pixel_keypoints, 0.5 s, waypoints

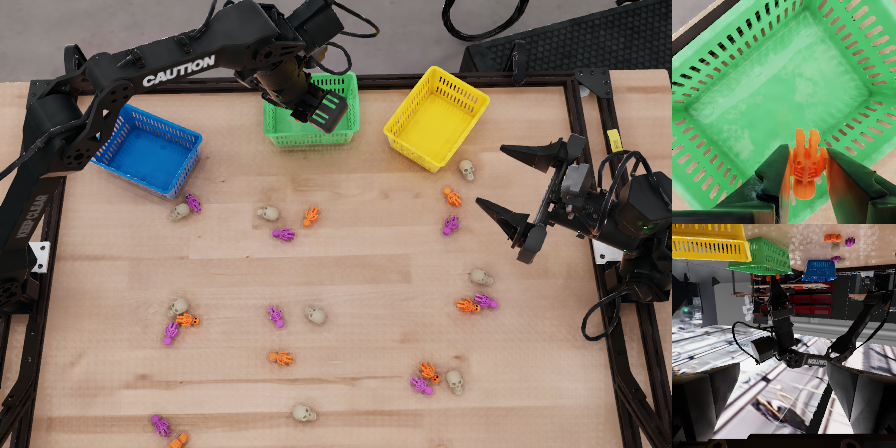R 215 -63 897, -89 -40 22, -45 84 -31, 80. L -52 -181 1060, 22 22 95, 80 52 -30, 13. Camera 1006, -1 -36 -93

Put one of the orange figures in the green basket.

R747483500673385500646476500 L461272540491315537482306533
